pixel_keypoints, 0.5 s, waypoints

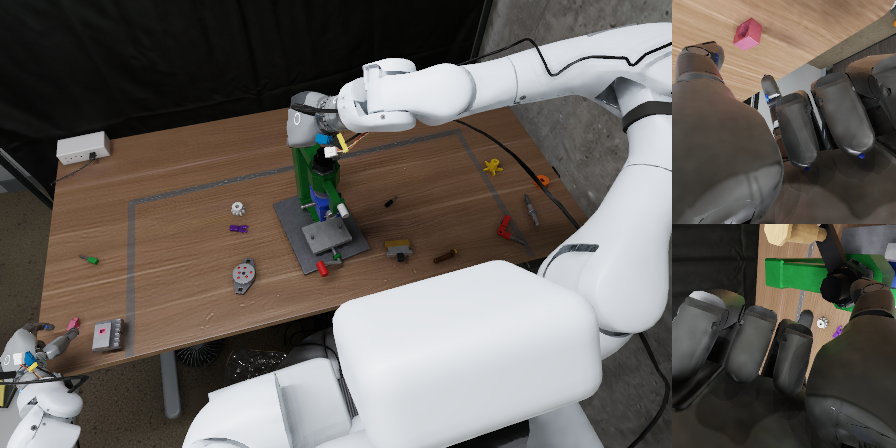R -28 -150 819, 29 -2 96, 87 41 -26, 43, tips -66 -136 234, -62 -190 234, -30 -144 134, -9 -147 131, 10 -154 122. L -622 244 956, 6 5 100, -100 -8 6, 41, tips -63 143 225, -64 196 226, -30 153 127, -9 155 124, 10 161 115. Camera 993, 0 -54 -84

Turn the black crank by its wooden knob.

R512364480490355471526354493t500500500i500500500 L186678500217658500240661500r500500500
